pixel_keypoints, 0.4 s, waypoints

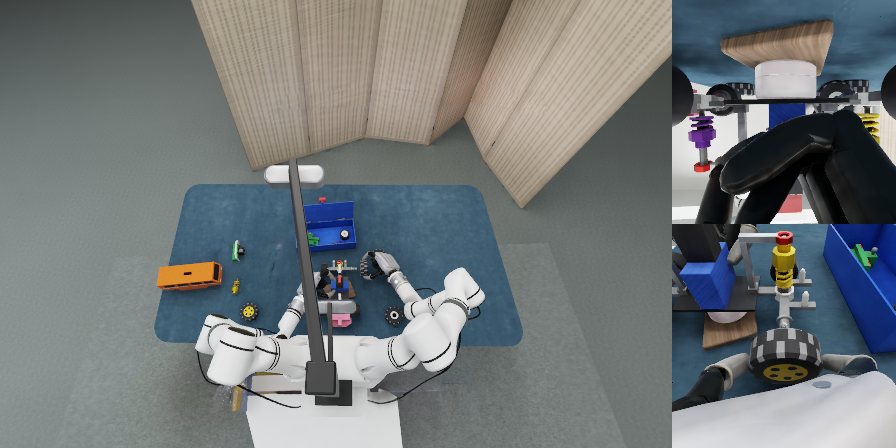R 121 183 1314, -81 29 51, 0 -87 50, 67, tips -4 81 139, -14 138 154, -14 79 81, -30 80 71, -46 83 61. L -8 244 1245, 96 12 27, -3 -88 48, 30, tips 0 91 123, 20 121 148, 18 80 81, 34 81 71, 54 79 71. Camera 1288, -1 -48 -88

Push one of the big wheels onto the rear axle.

R554556502529573510528559493t500500500i500500500l500500500 L467590501497589496497596508t500499501i500498500l500500500
